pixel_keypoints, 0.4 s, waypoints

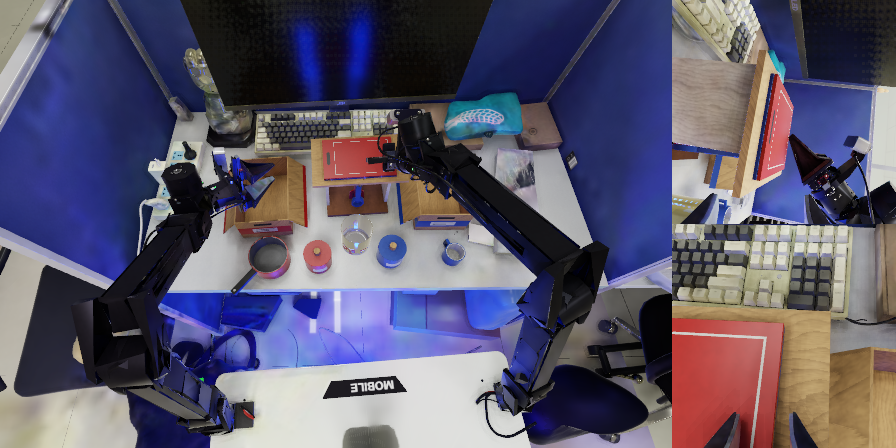R 137 -164 797, -18 -31 93, 98 -11 16, 24. L -150 -113 752, 76 -47 45, 13 -57 -81, 40. Camera 833, -2 -44 -90

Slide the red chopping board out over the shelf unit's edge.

R572410507546401507560399505 L390435535441394508443422518
